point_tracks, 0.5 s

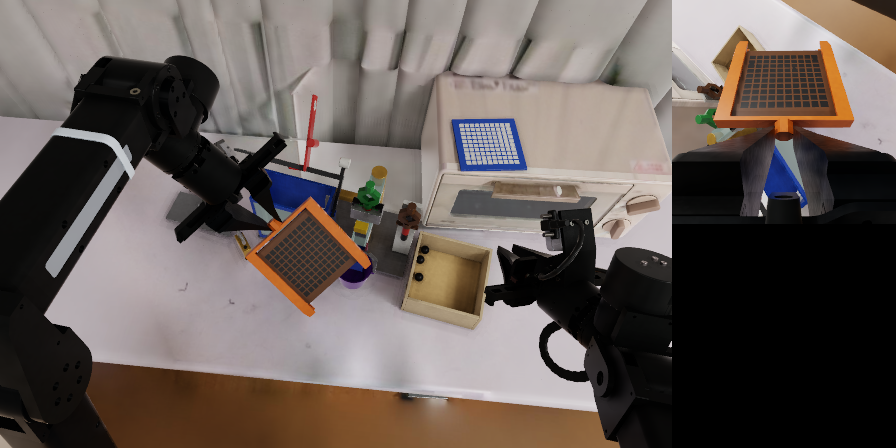R 224 38 640, -32 -44 84, -94 7 -32, 22. L -84 -4 639, 54 48 69, -74 66 13, 15. Camera 822, 0 -48 -87
0: (578.6, 308.6, 0.540)
1: (524.1, 252.3, 0.647)
2: (496.9, 255.3, 0.633)
10: (202.5, 168.7, 0.556)
11: (260.8, 229.4, 0.641)
12: (280.4, 211.6, 0.637)

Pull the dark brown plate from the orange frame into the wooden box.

0: (510.3, 295.2, 0.574)
1: (435.4, 252.9, 0.665)
2: (422.9, 243.7, 0.633)
10: (187.5, 189.1, 0.614)
11: (269.4, 235.4, 0.661)
12: (275.3, 221.6, 0.664)
